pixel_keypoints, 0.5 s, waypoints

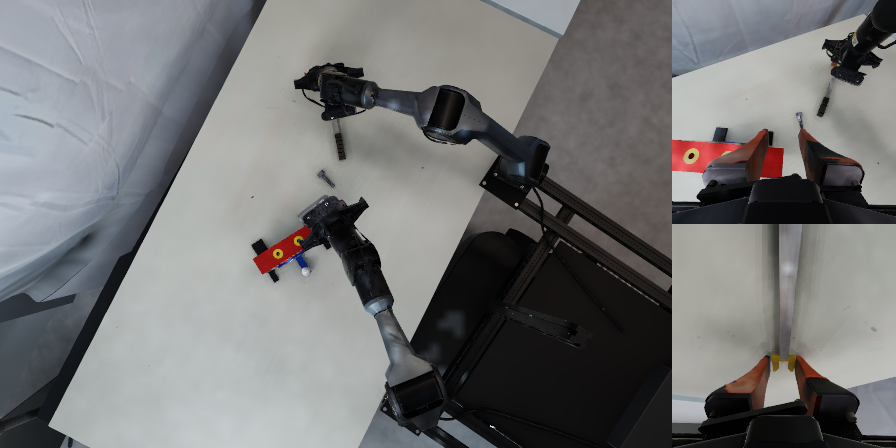R -24 -367 1468, -8 -37 92, -98 19 -1, 28. L -30 -34 1307, -35 -48 80, 81 -58 1, 38. Camera 1469, 0 -4 -100

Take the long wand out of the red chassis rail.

R494289500495277500487278500 L497433575493411582478434582
